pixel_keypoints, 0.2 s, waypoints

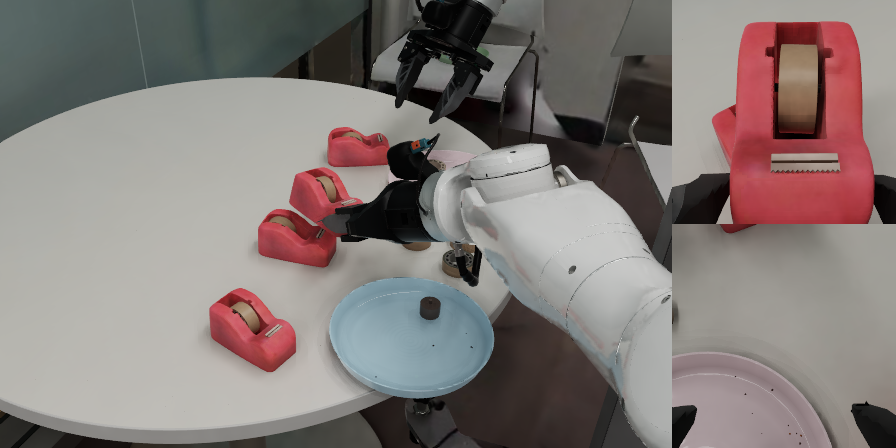R 119 -168 1004, -45 88 14, -65 -43 62, 58. L 9 -11 866, -66 5 75, 72 -25 65, 50. Camera 562, 0 -82 -57

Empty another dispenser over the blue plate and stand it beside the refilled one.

R621230491606359492564331494 L589505467524504456507510487
